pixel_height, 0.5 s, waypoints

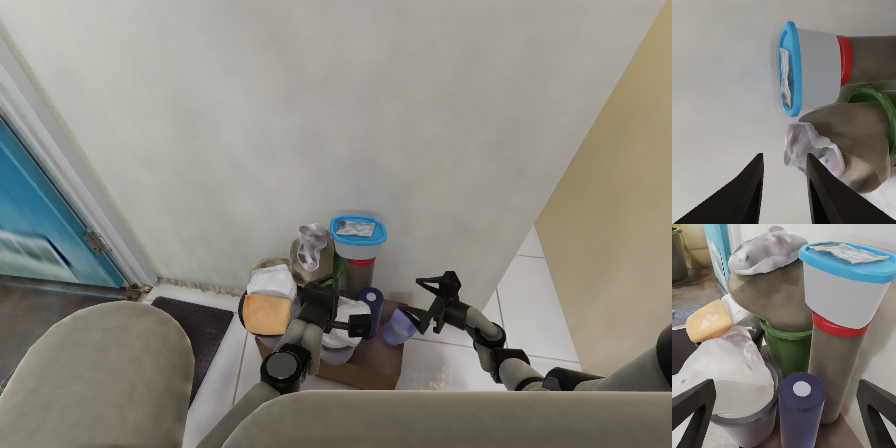R 187 689 436, -79 21 57, 59 1 81, 89. L -5 601 409, 32 25 91, -8 97 -24, 27. Base. Camera 1239, 1 72 70, 100 -1 0

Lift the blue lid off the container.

R412295549500500500499 L332283638500500500501 B517481513
